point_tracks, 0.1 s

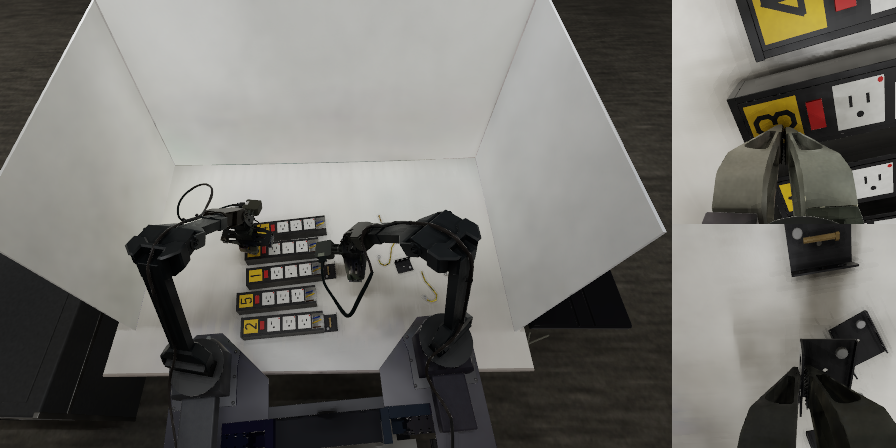R 60 130 1071, 4 51 86, 4 -86 51, 1. L -255 86 1125, 3 51 86, 99 11 -10, 0. Camera 1071, -2 -49 -87
0: (356.8, 249.9, 0.967)
1: (356.2, 271.2, 1.065)
2: (356.3, 264.5, 1.076)
10: (245.2, 233.0, 1.022)
11: (257.6, 252.0, 1.124)
12: (251.4, 251.2, 1.126)

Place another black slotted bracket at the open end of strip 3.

0: (350.6, 238.7, 0.982)
1: (351.8, 260.1, 1.081)
2: (349.3, 254.5, 1.091)
10: (244.7, 231.9, 1.026)
11: (257.2, 250.3, 1.129)
12: (251.1, 249.5, 1.131)
